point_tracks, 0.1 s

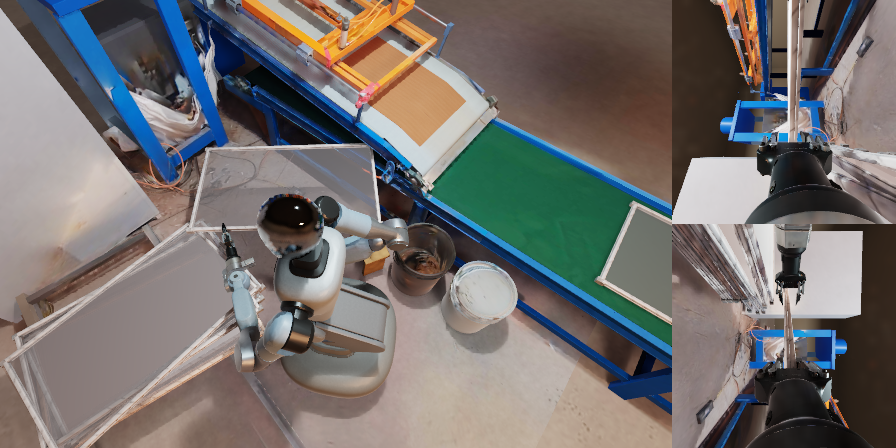R -285 0 1673, -79 -52 33, -1 -52 -85, 27. L -526 17 1652, -36 -80 48, -1 51 86, 52. Camera 1947, 0 -52 -85
0: (295.4, 237.4, 1.633)
1: (277.3, 226.6, 1.693)
2: (275.8, 221.5, 1.653)
10: (230.5, 248.8, 1.595)
11: (227.0, 231.3, 1.683)
12: (222.9, 223.7, 1.621)

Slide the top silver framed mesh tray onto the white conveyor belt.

0: (292.5, 235.1, 1.640)
1: (274.3, 222.6, 1.688)
2: (273.7, 220.4, 1.670)
10: (232.6, 256.9, 1.577)
11: (229.0, 239.1, 1.666)
12: (225.0, 231.5, 1.605)
